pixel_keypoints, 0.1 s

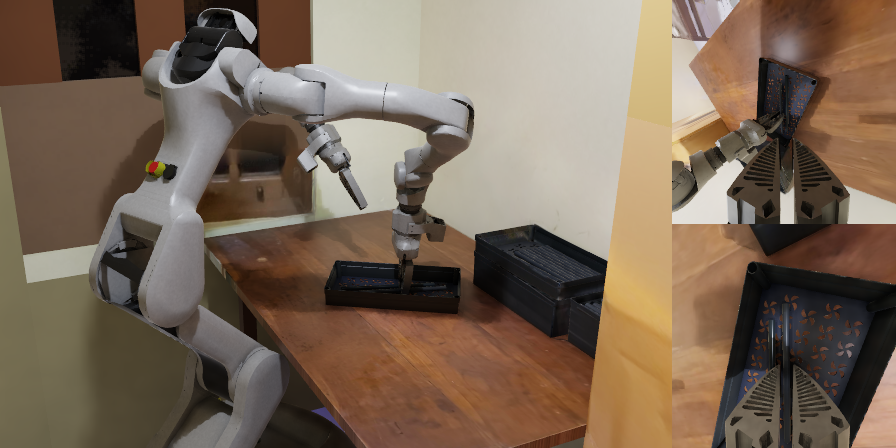R 183 169 2066, -3 87 50, 13 50 -86, 19. L 71 -57 2118, 51 86 -10, -9 16 98, 22. Base. Camera 888, 0 -94 -34

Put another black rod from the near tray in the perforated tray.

R571537500566586502569601498 L503414500525472502526467498 B500500500
